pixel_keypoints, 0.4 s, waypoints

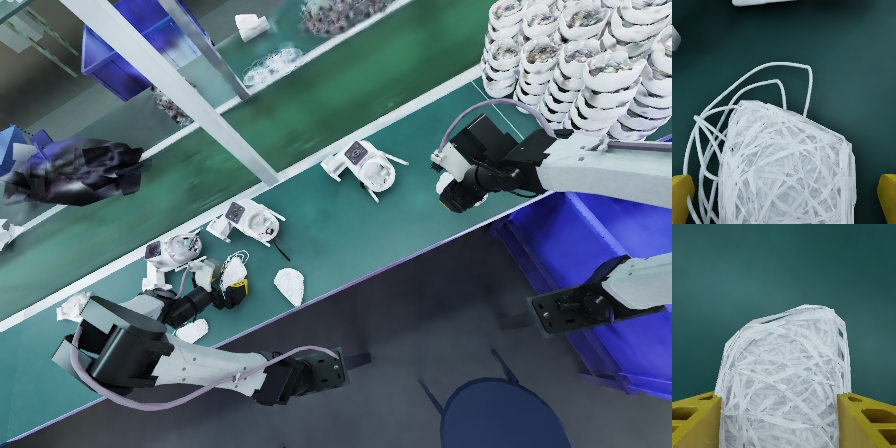R 275 -78 657, -4 7 100, 68 -73 8, 50. L -302 150 835, 52 -42 74, 85 32 -41, 93. Camera 719, -29 -36 -89

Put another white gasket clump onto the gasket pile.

R711370461663400471672386465 L360616501411591498383567504
